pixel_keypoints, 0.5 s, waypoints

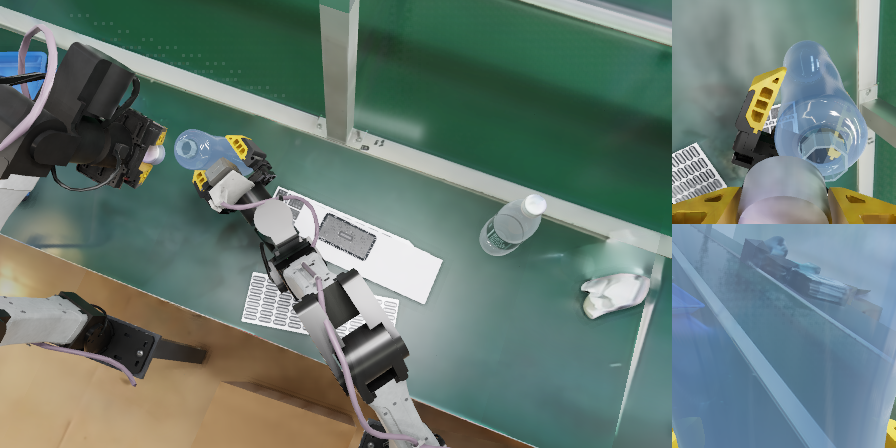R -199 -116 950, -62 -77 14, 75 -64 -17, 62. L -261 -100 791, 20 -2 98, 46 -88 -11, 32. Camera 1031, 0 -27 -96

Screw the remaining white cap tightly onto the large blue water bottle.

R425479500366420500398375500 L270362485330356487317403487
